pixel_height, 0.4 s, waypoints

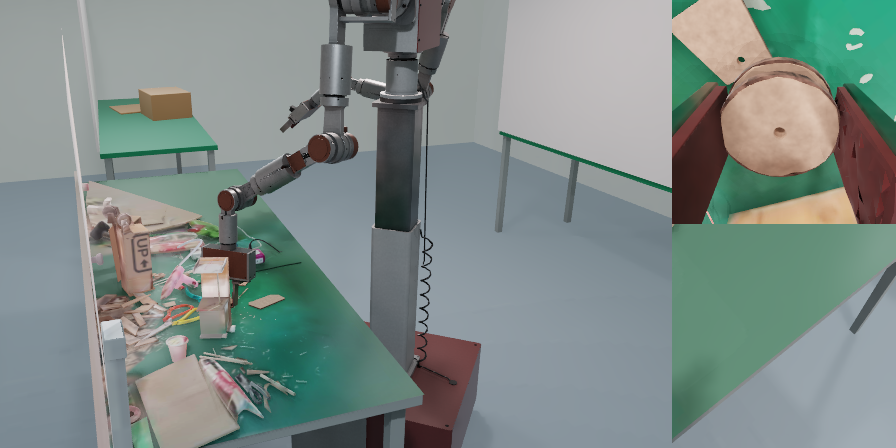R -204 525 2644, -69 68 26, 35 -1 94, 84. L -311 830 1630, -3 99 -10, 94 0 -34, 33. Base. Camera 871, 0 34 94, 100 0 0

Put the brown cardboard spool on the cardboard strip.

R288127346 L229296055500500500492 B500500500
